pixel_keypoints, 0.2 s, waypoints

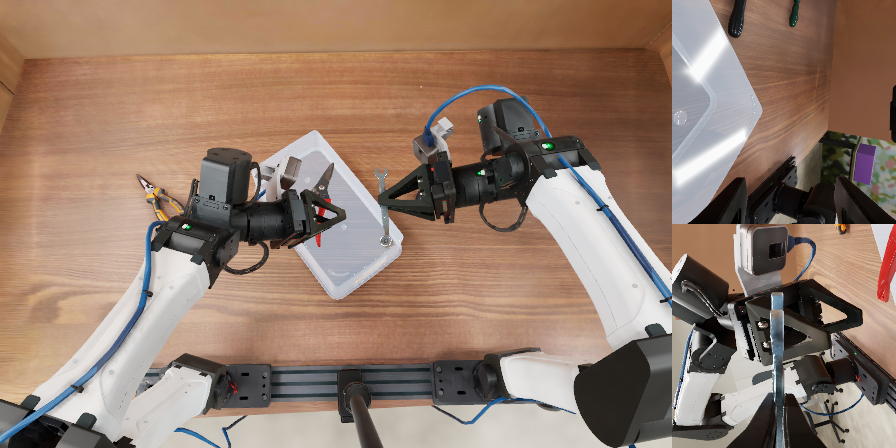R 74 -34 554, -97 17 20, 25 39 88, 5. L -8 -7 616, 87 -3 49, 46 -29 -84, 46. Camera 788, 0 -31 -95

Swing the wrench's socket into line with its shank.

R637440498550459504552469496 L419525491503492436495517449
